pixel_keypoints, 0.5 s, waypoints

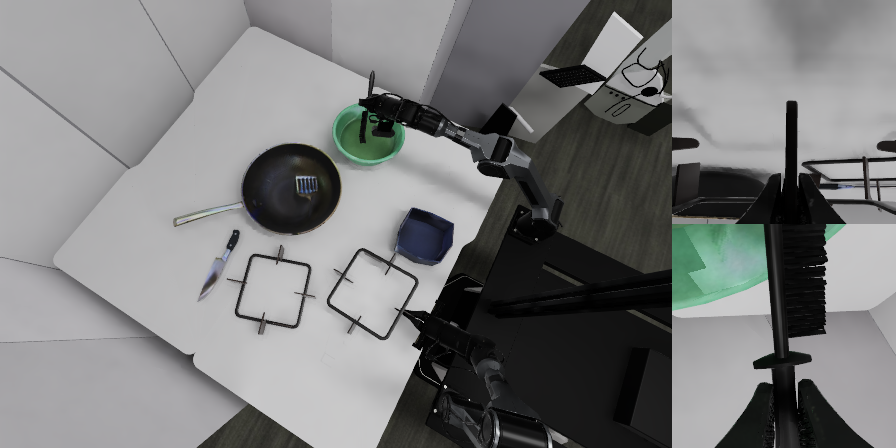R 110 -391 1064, -38 -45 81, -91 3 -41, 11. L 212 265 972, -64 -21 74, -54 81 -24, 4. Camera 1095, 0 -30 -95

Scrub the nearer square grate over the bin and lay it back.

R553328500537319498531317502 L606665520572644526574637524
